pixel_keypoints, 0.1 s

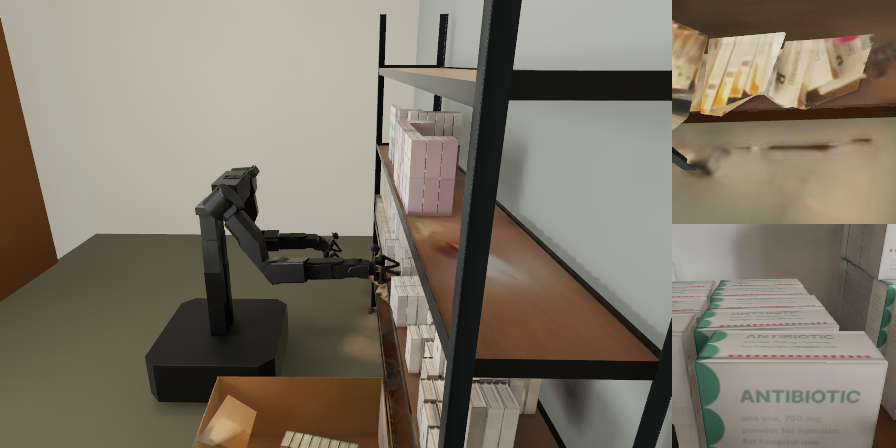R 241 180 1742, 99 3 -12, -12 34 -93, 94. L 21 173 2421, 83 48 28, 2 47 -88, 99. Base. Camera 854, 0 -94 -34

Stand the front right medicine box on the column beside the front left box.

R532566498562558501563578495 B500500500
